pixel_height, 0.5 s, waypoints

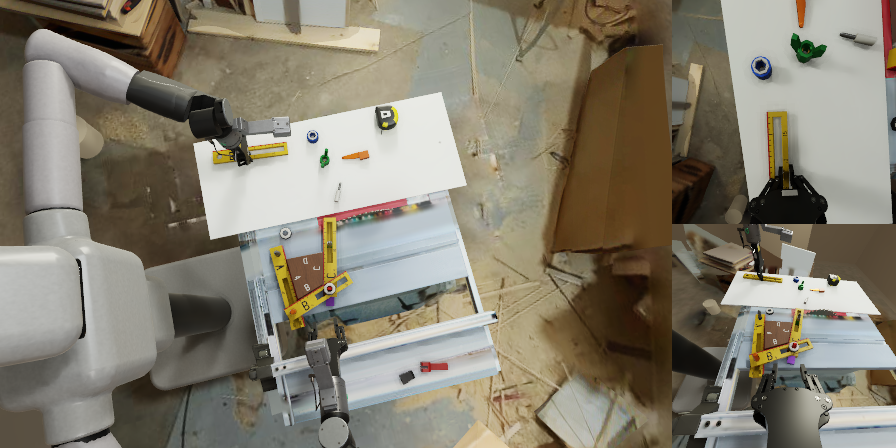R -26 1030 -48, -10 61 78, 98 -7 18, 41. L -244 1123 406, 9 100 2, 13 0 -99, 10. Camera 1135, 0 98 19, 100 0 0

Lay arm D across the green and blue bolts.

R326327105500500500501 L247156020500500500490
